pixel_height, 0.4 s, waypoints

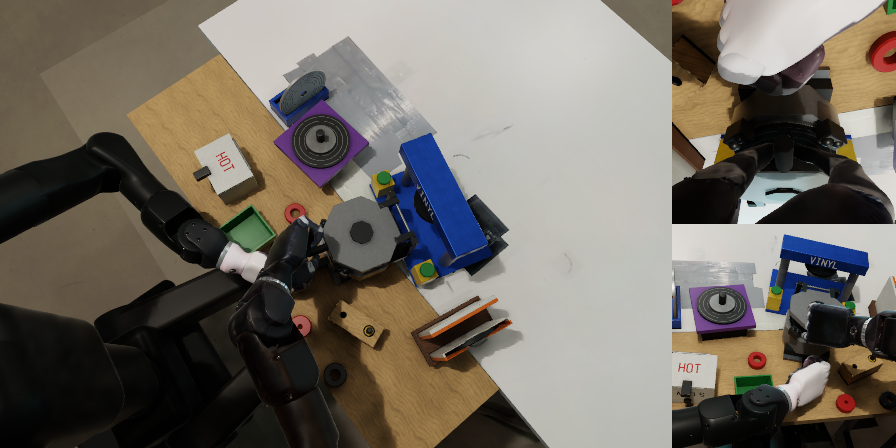R -46 790 174, 42 89 16, -37 1 93, 13, tips -19 88 180, -20 123 190, -27 87 128, -44 92 126, -64 97 121. L -65 892 169, 73 50 47, 54 0 -84, 16, tips -2 107 162, -4 149 168, 13 111 115, 30 104 112, 46 110 111. Camera 917, -1 96 27, 100 1 0

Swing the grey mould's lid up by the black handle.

R323240179505499490487t500500500i500499500 L307267027500501500484t500500500i500500500
